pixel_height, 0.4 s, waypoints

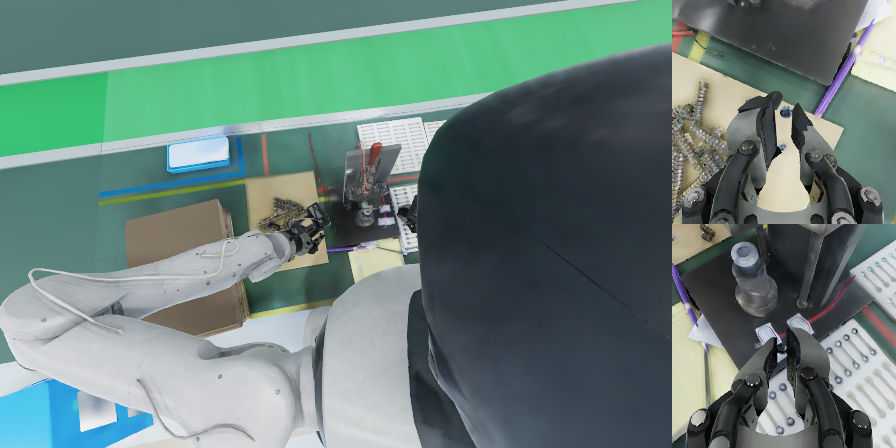R 197 778 245, -77 52 38, 43 -1 90, 7. L -50 789 180, 53 76 38, 57 1 -82, 7. Camera 871, 0 96 26, 100 0 0

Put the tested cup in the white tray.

R409196079496464466494 L337230106521483476493
